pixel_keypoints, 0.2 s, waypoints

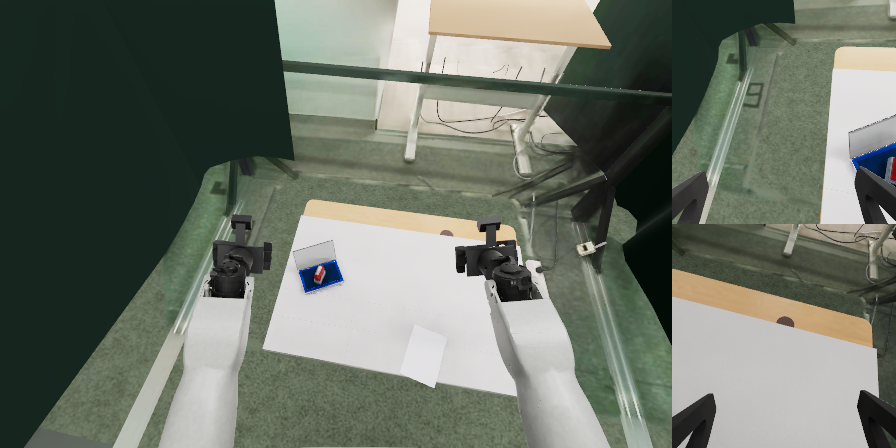R 358 61 838, 9 -28 95, 98 -12 -13, 89. L -227 57 846, -9 -28 96, 99 7 11, 89. Base. Camera 1021, -2 -57 -82

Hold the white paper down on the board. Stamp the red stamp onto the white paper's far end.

R658564500 L403561500 B510500503
